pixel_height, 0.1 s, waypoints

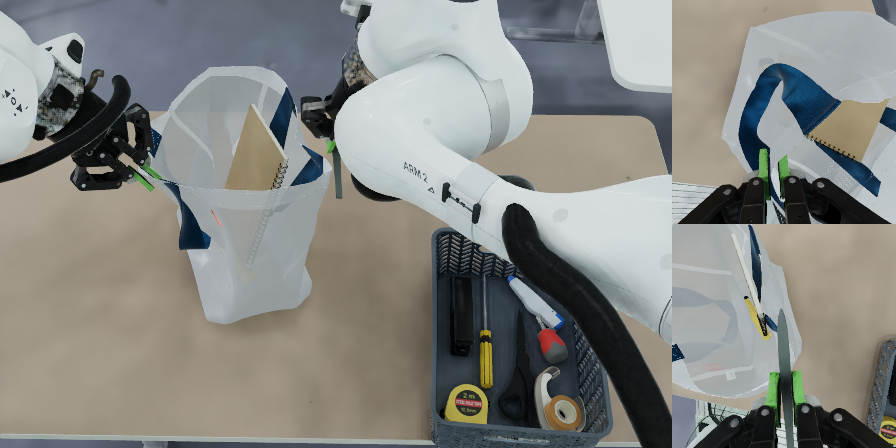R 2 722 614, -28 92 28, 96 26 9, 9. L -254 817 633, 43 90 9, 65 -38 65, 7. Camera 1045, 0 83 56, 100 0 0

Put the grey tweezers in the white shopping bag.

R310130327499501499491 L147176228500500500493
